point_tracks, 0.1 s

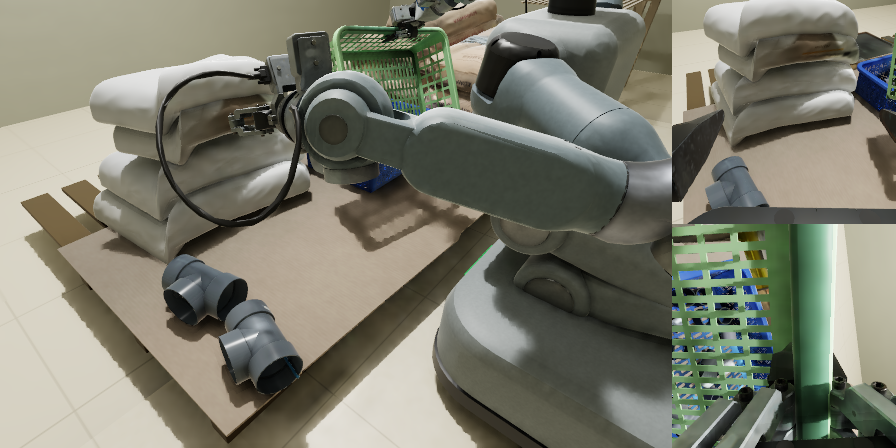R 147 -560 1207, -57 11 81, -28 -96 -6, 9. L -113 -178 649, -42 -26 87, 90 -26 36, 101. Camera 756, 0 -82 -58
0: (413.1, 18.5, 1.109)
1: (385.5, 44.3, 1.208)
2: (382.9, 34.8, 1.206)
10: (290.5, 116.6, 0.544)
11: (301.4, 109.3, 0.671)
12: (230.0, 121.3, 0.627)

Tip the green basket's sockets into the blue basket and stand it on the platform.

0: (408.3, 21.6, 1.101)
1: (382.5, 50.6, 1.198)
2: (380.3, 44.6, 1.200)
10: (290.4, 116.6, 0.544)
11: (301.3, 109.3, 0.670)
12: (229.9, 121.3, 0.627)
